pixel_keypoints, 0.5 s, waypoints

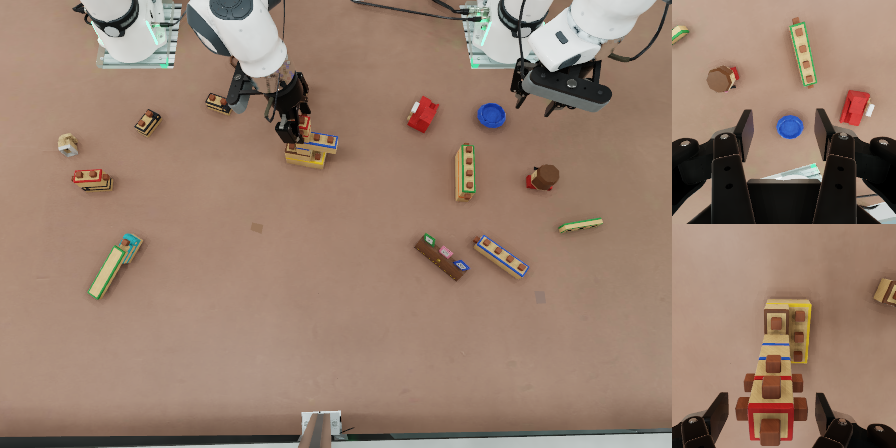R -74 -217 998, 23 35 91, 19 -93 31, 74. L 371 -221 838, -1 32 95, -94 -32 10, 52. Camera 1050, 2 -32 -95

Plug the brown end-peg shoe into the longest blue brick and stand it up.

R434246379457332393453279397 L700330574669377574712414526
